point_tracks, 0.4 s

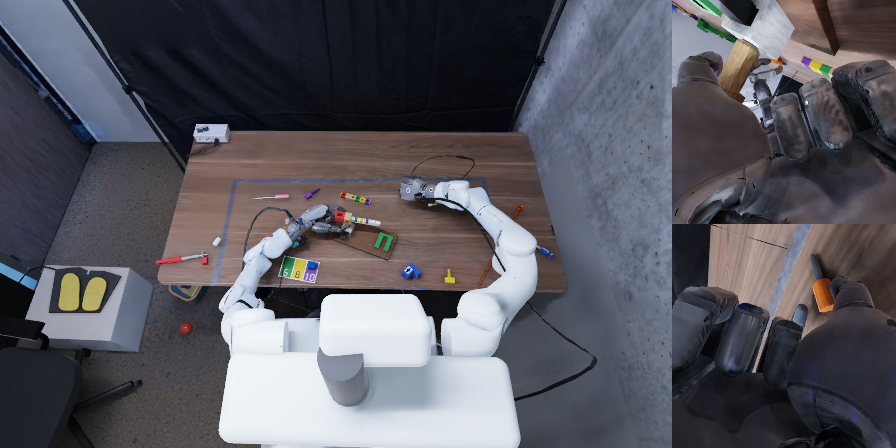R 302 -132 1540, 26 -22 94, 91 38 -17, 32, tips -53 -145 239, -50 -186 239, -25 -147 137, -3 -149 133, 15 -155 126. L 34 -6 1426, 87 35 36, 16 -87 47, 37, tips -74 144 228, -74 191 228, -35 153 129, -16 156 127, 5 164 120. Camera 1321, -2 -48 -88
0: (408.7, 195.5, 1.427)
1: (405.1, 188.8, 1.545)
2: (417.3, 193.4, 1.536)
3: (-0.053, -0.145, 0.239)
4: (-0.050, -0.186, 0.239)
5: (-0.025, -0.147, 0.137)
6: (-0.003, -0.149, 0.133)
7: (0.015, -0.155, 0.126)
10: (316.5, 210.8, 1.383)
11: (346.2, 216.0, 1.440)
12: (343.9, 229.2, 1.413)
13: (-0.074, 0.144, 0.228)
14: (-0.074, 0.191, 0.228)
15: (-0.035, 0.153, 0.129)
16: (-0.016, 0.156, 0.127)
17: (0.005, 0.164, 0.120)

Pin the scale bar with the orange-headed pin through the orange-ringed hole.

0: (408.4, 197.1, 1.440)
1: (405.0, 190.5, 1.557)
2: (416.7, 195.0, 1.548)
10: (319.1, 211.5, 1.383)
11: (348.6, 216.8, 1.440)
12: (346.4, 229.8, 1.413)
13: (-0.074, 0.143, 0.228)
14: (-0.074, 0.190, 0.228)
